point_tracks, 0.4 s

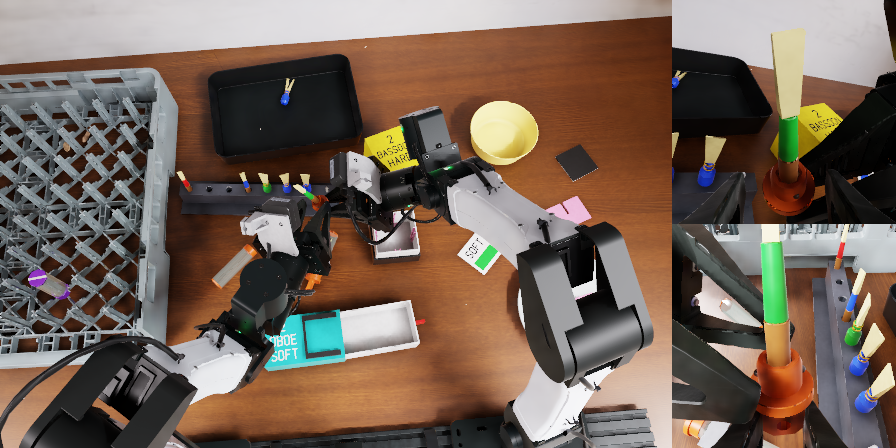R -9 -28 854, -88 19 43, -3 -94 35, 20. L -34 -21 828, 34 -81 49, 88 10 -46, 39. Camera 915, -1 -36 -93
0: (403.6, 188.8, 0.802)
1: (330.7, 218.1, 0.847)
2: (330.0, 194.1, 0.861)
10: (281.7, 278.7, 0.770)
11: (330.6, 211.5, 0.815)
12: (296.3, 208.0, 0.842)

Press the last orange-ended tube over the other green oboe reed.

0: (404.5, 187.4, 0.802)
1: (331.9, 214.5, 0.850)
2: (331.7, 192.9, 0.862)
10: (263.6, 296.4, 0.751)
11: (314.0, 228.5, 0.803)
12: (278.0, 223.1, 0.825)
